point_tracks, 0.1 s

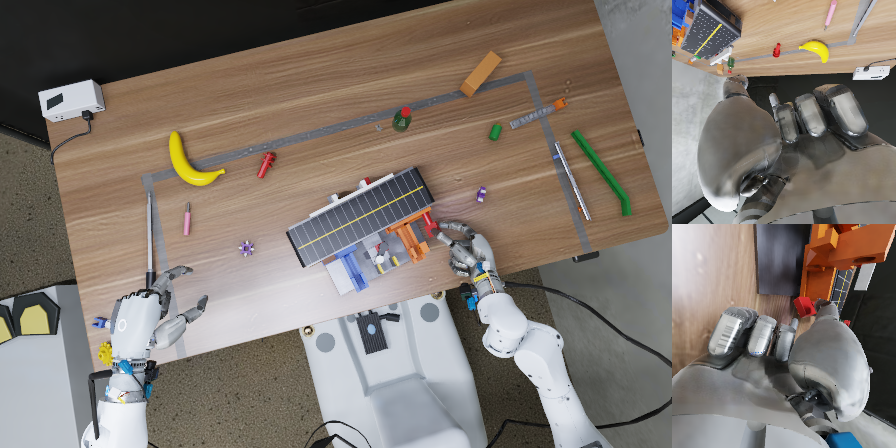R 241 15 1065, -83 -34 44, -53 23 -82, 39, tips -65 -140 231, -63 -190 231, -28 -145 132, -7 -147 129, 13 -153 122. L -266 119 854, 45 -31 84, -48 -87 -7, 45, tips -71 140 219, -72 197 221, -33 152 123, -12 154 120, 8 159 113. Camera 1133, 0 -11 -99
0: (488.7, 249.1, 1.012)
1: (443.0, 227.3, 1.089)
2: (434.2, 233.4, 1.041)
3: (-0.065, -0.140, 0.231)
4: (-0.063, -0.190, 0.231)
5: (-0.028, -0.145, 0.132)
6: (-0.007, -0.147, 0.129)
7: (0.013, -0.153, 0.122)
10: (143.6, 318.2, 0.753)
11: (185.9, 272.0, 0.852)
12: (203.5, 302.1, 0.856)
13: (-0.071, 0.140, 0.219)
14: (-0.072, 0.197, 0.221)
15: (-0.033, 0.152, 0.123)
16: (-0.012, 0.154, 0.120)
17: (0.008, 0.159, 0.113)

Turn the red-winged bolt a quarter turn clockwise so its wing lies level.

0: (485.1, 248.0, 1.017)
1: (439.7, 226.5, 1.093)
2: (431.0, 232.3, 1.045)
10: (143.6, 318.1, 0.753)
11: (185.7, 271.5, 0.851)
12: (203.7, 302.5, 0.856)
14: (-0.071, 0.196, 0.220)
